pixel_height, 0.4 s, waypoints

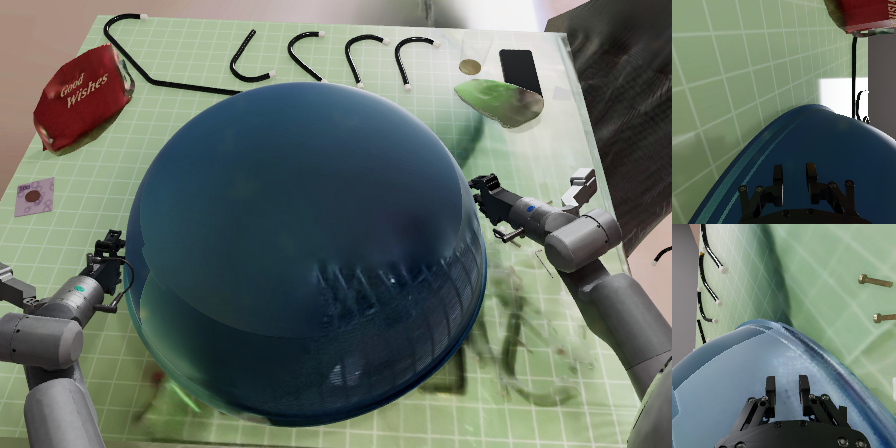R 247 785 620, -32 55 77, 34 83 -45, 22. L -354 784 492, 0 55 83, 14 -83 55, 22. Camera 858, 0 82 57, 100 0 0

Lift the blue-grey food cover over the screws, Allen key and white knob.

R464180117499494502501 L126238113500504498499
